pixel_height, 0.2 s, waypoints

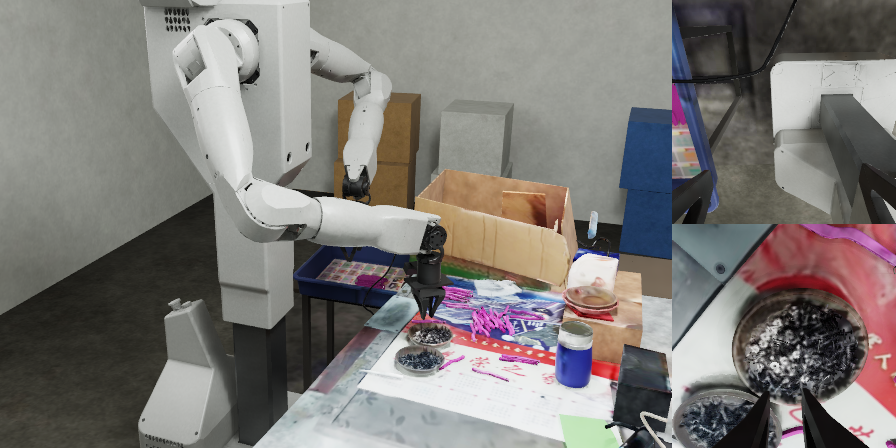R 225 810 1574, 0 100 -1, 95 0 32, 20. L 54 816 1986, -1 100 1, -36 0 -93, 89. Base. Camera 888, 0 34 94, 100 0 0

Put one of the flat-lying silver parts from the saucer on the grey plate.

R425317071500504500501 L354252072500500500499
